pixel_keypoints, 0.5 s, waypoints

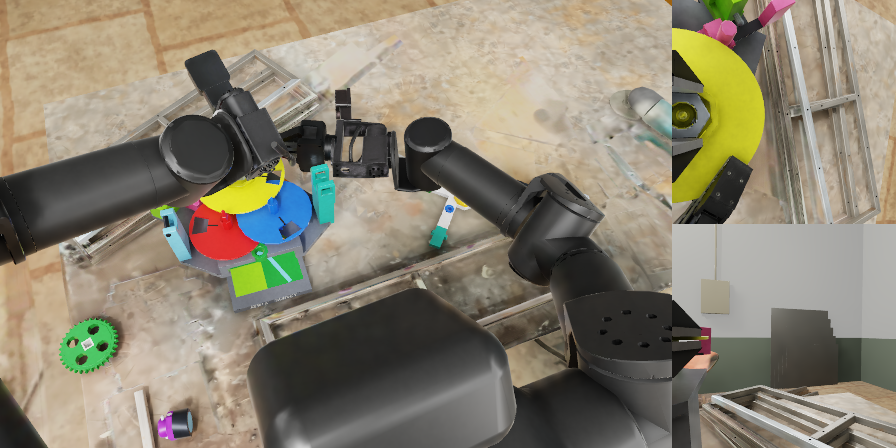R -139 -140 875, -100 -5 5, 2 51 86, 3. L -162 -99 806, -27 8 96, 84 -47 27, 36. Camera 877, 0 -52 -86

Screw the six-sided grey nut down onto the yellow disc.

R489386500421376503423387497 L392393495406409493394413509
